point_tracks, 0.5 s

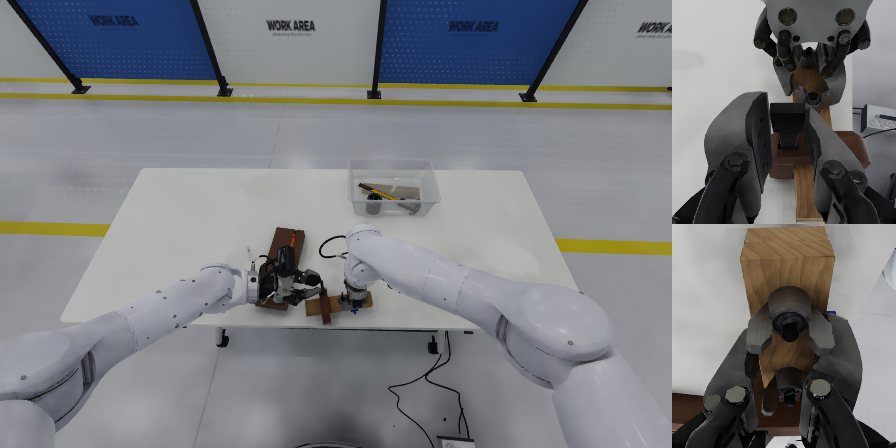R 43 206 778, -8 58 81, 14 81 -57, 37. L -44 156 726, 96 3 28, 15 79 -59, 19. Camera 808, -1 -56 -83
0: (358.2, 281.2, 0.681)
1: (350.2, 289.9, 0.794)
2: (353.8, 310.0, 0.762)
10: (270.4, 286.7, 0.693)
11: (319.6, 292.6, 0.715)
12: (317.9, 278.3, 0.738)

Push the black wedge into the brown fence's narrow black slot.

0: (358.1, 281.2, 0.681)
1: (351.3, 296.2, 0.783)
2: (352.6, 303.3, 0.772)
10: (271.2, 290.1, 0.707)
11: (318.9, 292.7, 0.735)
12: (318.1, 285.5, 0.747)
